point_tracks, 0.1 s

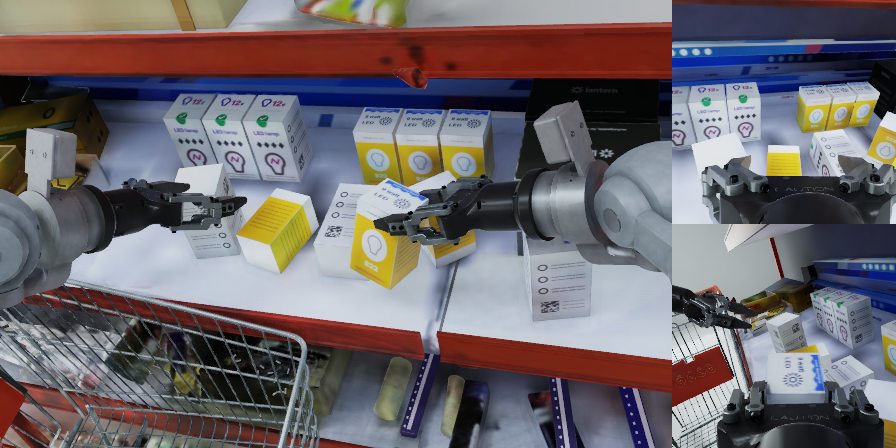R 63 -12 813, -72 3 69, 61 -43 66, 54. L -145 -37 872, 57 -18 80, 82 20 -54, 94. Camera 705, -20 -71 -68
0: (483.8, 208.0, 0.730)
1: (372.5, 227.4, 0.788)
2: (409.7, 199.6, 0.837)
10: (137.3, 209.1, 0.776)
11: (251.7, 201.7, 0.841)
12: (182.5, 185.4, 0.903)

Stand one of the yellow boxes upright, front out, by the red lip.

0: (478.1, 210.7, 0.737)
1: (372.3, 240.1, 0.798)
2: (403.2, 207.0, 0.843)
10: (135.5, 205.4, 0.779)
11: (244.0, 201.4, 0.858)
12: (169.2, 193.6, 0.911)
